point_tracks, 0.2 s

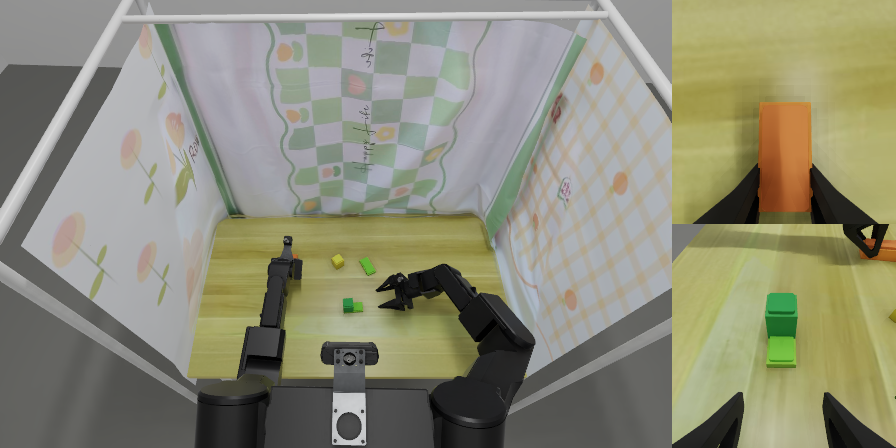R 142 234 1275, -85 34 39, -7 -83 56, 52. L -155 148 1390, 7 4 100, 100 6 -7, 29. Camera 1249, -2 -56 -83
0: (416.1, 287.5, 1.228)
1: (382.4, 308.9, 1.255)
2: (379.3, 287.6, 1.295)
10: (284.2, 269.5, 1.271)
11: (298.1, 267.4, 1.389)
12: (283.9, 266.4, 1.392)

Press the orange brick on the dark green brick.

0: (416.1, 287.4, 1.228)
1: (382.4, 309.2, 1.254)
2: (379.2, 287.4, 1.295)
10: (284.3, 269.4, 1.271)
11: (297.6, 267.5, 1.389)
12: (284.5, 266.6, 1.392)
